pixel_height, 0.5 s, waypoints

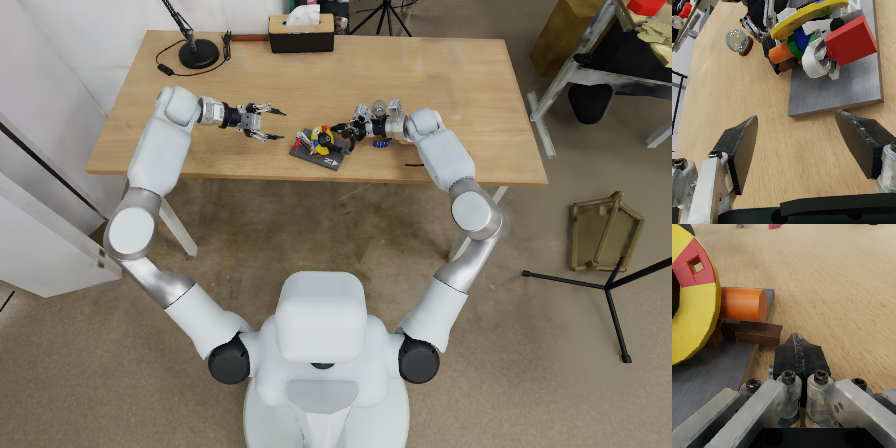R -6 863 815, -90 34 27, 29 1 96, 0. L -150 803 767, 82 50 28, -16 66 -74, 59. Camera 877, 1 88 48, 100 -1 0

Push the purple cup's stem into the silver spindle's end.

R330130017501500499500 L283126074500500500501
